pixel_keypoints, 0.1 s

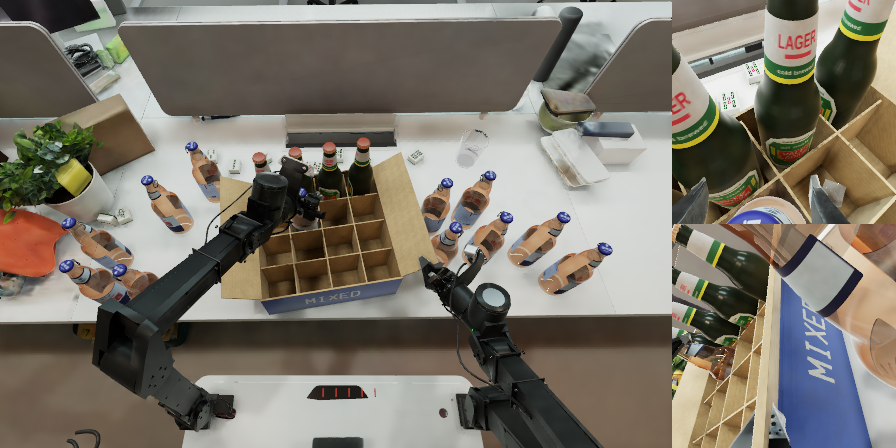R 200 86 800, -49 -61 62, 57 32 76, 4. L -75 -77 831, 37 -39 84, 90 38 -22, 52. Camera 896, 0 -48 -87

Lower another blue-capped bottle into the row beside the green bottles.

R624614500586555503588557497 L443491521481479525453462526
